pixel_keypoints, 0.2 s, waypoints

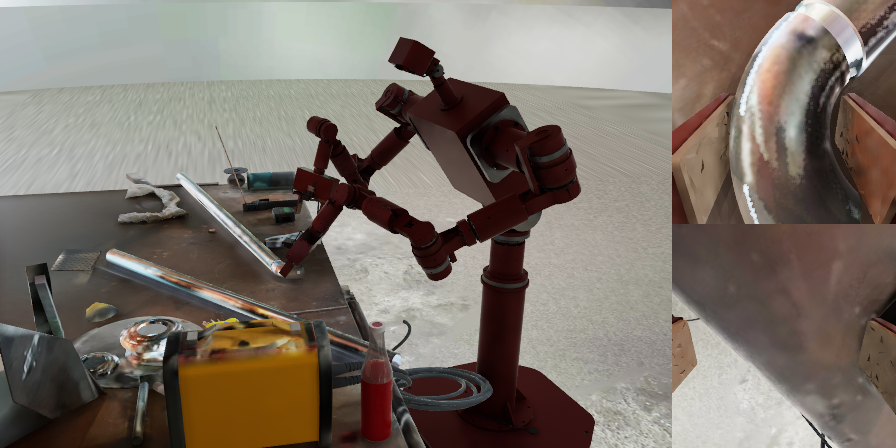R -90 -32 2332, -24 94 26, -84 -33 43, 74. L -133 122 1954, -54 71 45, 31 -33 89, 42. Camera 812, 0 -94 -34

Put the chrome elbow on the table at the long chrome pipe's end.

R481434500 L475522499454566489451569508
